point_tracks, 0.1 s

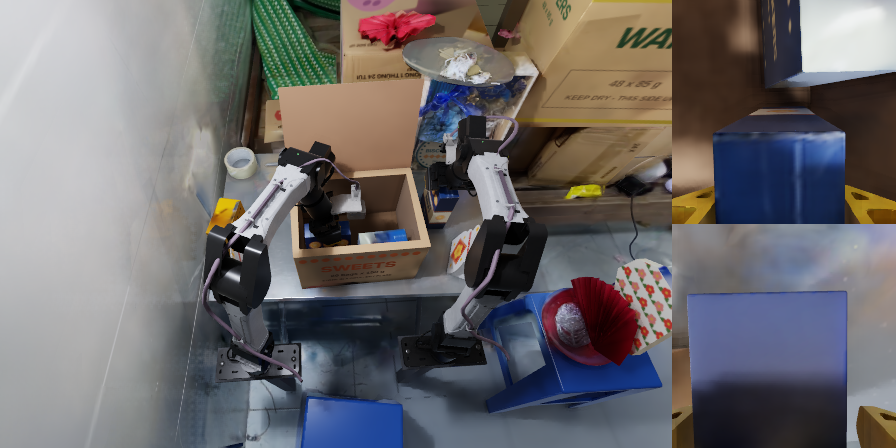R 295 -110 944, -1 13 99, 100 -1 1, 65. L 0 18 873, 39 58 72, 7 76 -65, 43. Camera 927, -1 -49 -87
0: (462.1, 170.5, 0.825)
1: (429.9, 183.4, 0.943)
2: (461.5, 183.1, 0.944)
10: (315.1, 201.0, 0.787)
11: (336.7, 241.2, 0.853)
12: (335.0, 221.5, 0.894)

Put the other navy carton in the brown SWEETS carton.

0: (462.2, 170.6, 0.825)
1: (430.0, 183.4, 0.943)
2: (461.5, 183.2, 0.944)
10: (315.7, 201.7, 0.785)
11: (337.7, 241.3, 0.851)
12: (336.2, 223.2, 0.889)
